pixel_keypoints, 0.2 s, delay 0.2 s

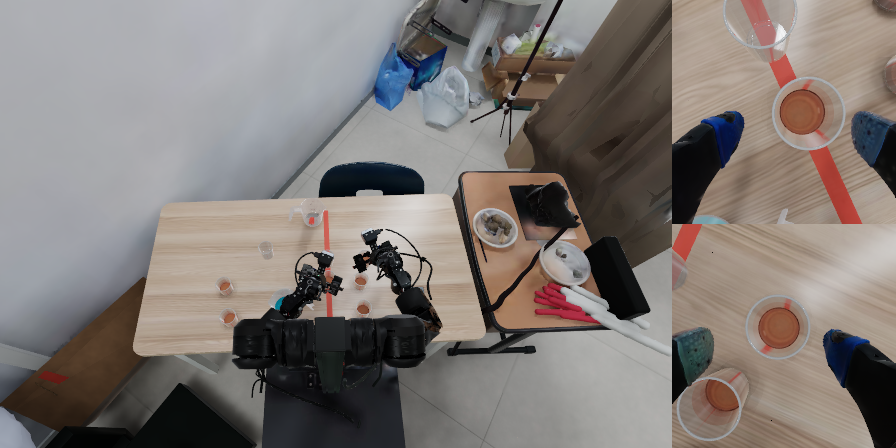R 109 107 1297, -27 -3 96, 89 -39 24, 70. L -37 179 1273, 21 -4 98, 92 34 -18, 70. Camera 1276, 2 -50 -87

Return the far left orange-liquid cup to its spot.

R544551500521552501541538499 L482588503505586502479570504
